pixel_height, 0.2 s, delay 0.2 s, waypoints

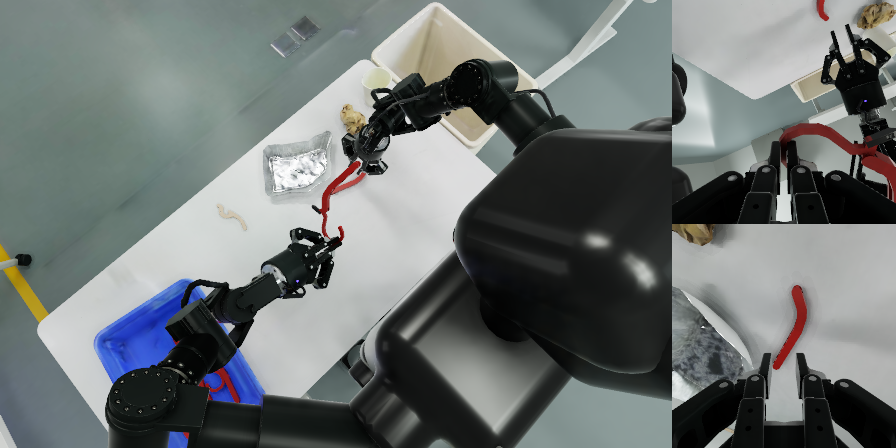R 53 1026 436, -22 98 -3, 76 15 -63, 25. L -5 828 186, 63 56 54, -40 -35 84, 8. Camera 1121, 0 96 26, 100 0 0

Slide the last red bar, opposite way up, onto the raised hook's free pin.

R362171070498499501502 L331243313504498497492
